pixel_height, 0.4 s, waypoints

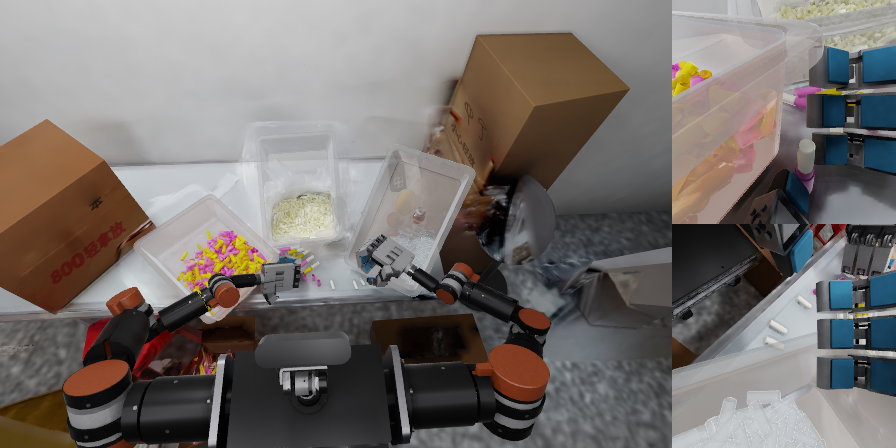R 125 1210 550, -24 96 -15, 28 -7 -96, 16, tips -99 -70 133, -89 -96 125, -64 -113 122, -38 -127 117. L -219 1336 603, -43 62 66, 82 -4 57, 10, tips -100 72 131, -87 96 123, -56 102 111, -30 114 102. Camera 1370, 1 84 53, 100 -1 0

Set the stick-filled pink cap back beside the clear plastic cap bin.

R367274160500500500502t500499500i500500500m500500500r500500500 L277274033500500500499t499500500i500500500m500500500r500500500
